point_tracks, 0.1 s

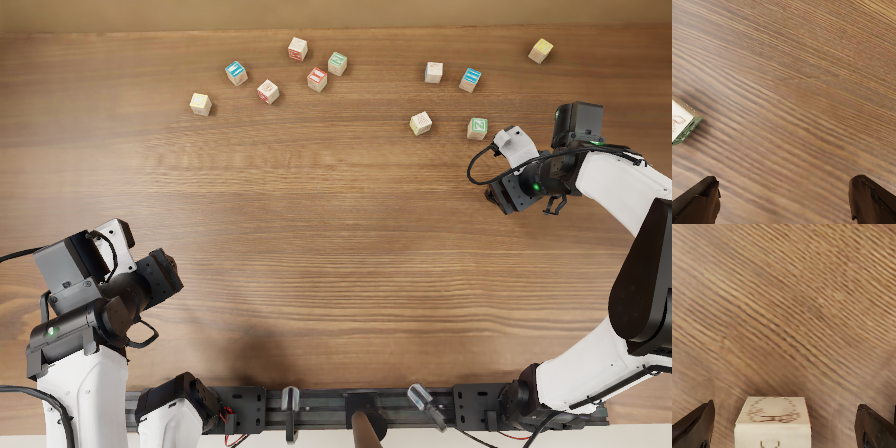R 314 -71 820, -17 2 98, 84 -51 16, 67. L -290 77 692, -8 -18 98, 89 -46 -1, 59. Camera 786, -1 -31 -95
0: (545.7, 178.0, 0.702)
1: (486.1, 197.8, 0.813)
2: (522.4, 174.6, 0.827)
10: (121.5, 299.4, 0.575)
11: (174.3, 261.5, 0.692)
12: (130.0, 284.2, 0.693)

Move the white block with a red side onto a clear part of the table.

0: (543.9, 181.0, 0.705)
1: (484.7, 201.1, 0.816)
2: (521.1, 177.7, 0.830)
10: (106.3, 281.2, 0.578)
11: (161.2, 263.7, 0.701)
12: (114.8, 285.9, 0.693)
